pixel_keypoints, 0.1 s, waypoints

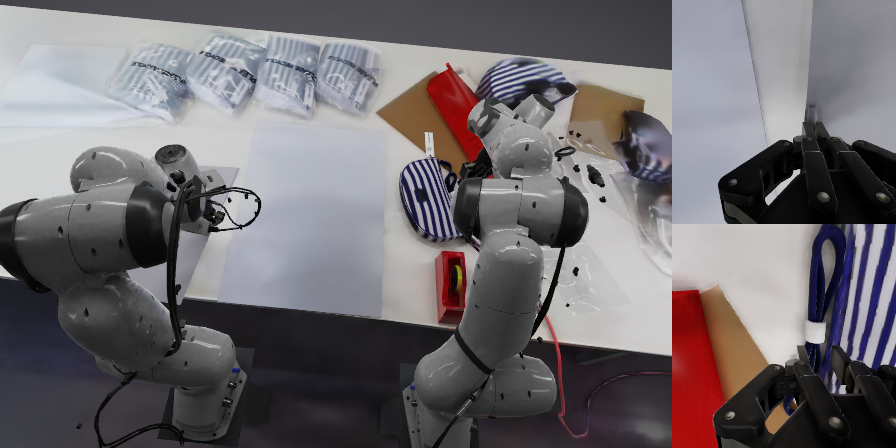R 418 -132 1267, -32 51 80, -91 7 -41, 32. L -382 5 1185, -3 48 88, -98 -21 8, 8. Camera 1126, 2 -47 -88

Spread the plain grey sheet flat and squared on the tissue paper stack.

R652403499635439500623439500 L370484535378511533383513533
